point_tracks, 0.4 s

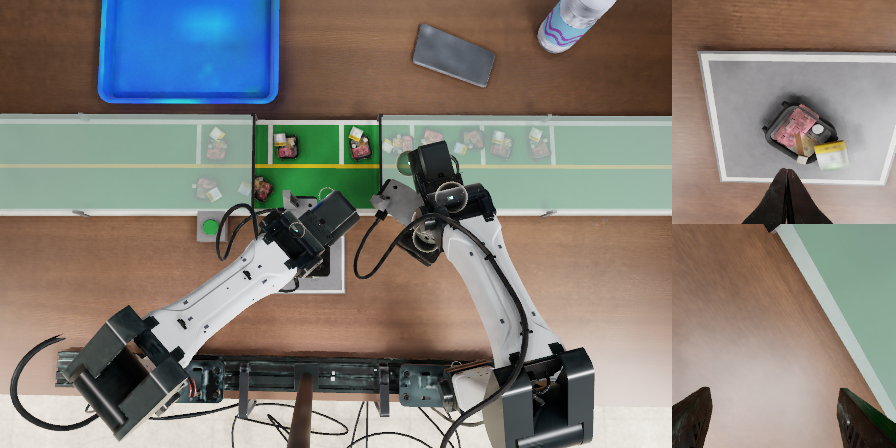R 146 13 913, -1 12 99, 56 -82 11, 60. L -64 60 927, -4 14 99, 100 1 3, 0. Camera 998, 2 -12 -99
0: (436.6, 222.9, 0.794)
1: (409.7, 251.2, 0.909)
2: (435.6, 212.5, 0.918)
10: (296.1, 253.0, 0.808)
11: (304.6, 259.2, 0.927)
12: (292.9, 259.1, 0.926)

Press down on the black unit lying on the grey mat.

0: (438.2, 223.8, 0.795)
1: (411.0, 253.4, 0.909)
2: (436.9, 214.5, 0.919)
10: (300.1, 254.3, 0.821)
11: (307.7, 261.0, 0.940)
12: (296.1, 261.0, 0.939)
